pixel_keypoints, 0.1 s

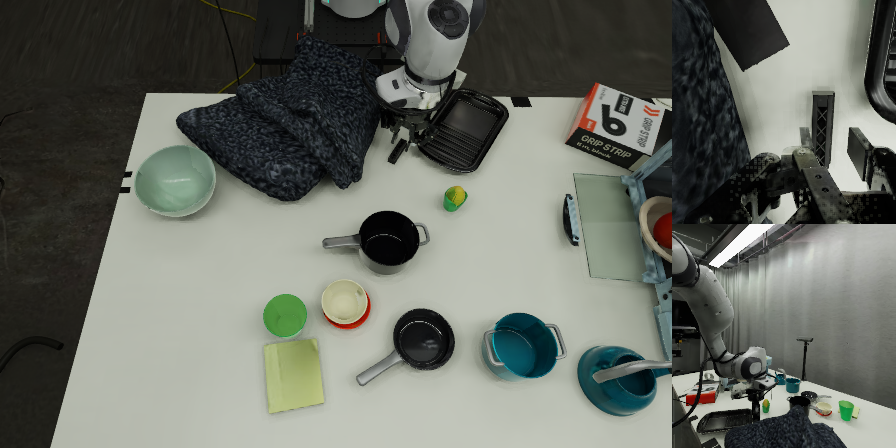R 150 -189 988, -9 40 91, 85 51 -14, 32. Camera 840, 1 -45 -89

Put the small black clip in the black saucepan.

R577332510555374509571388510
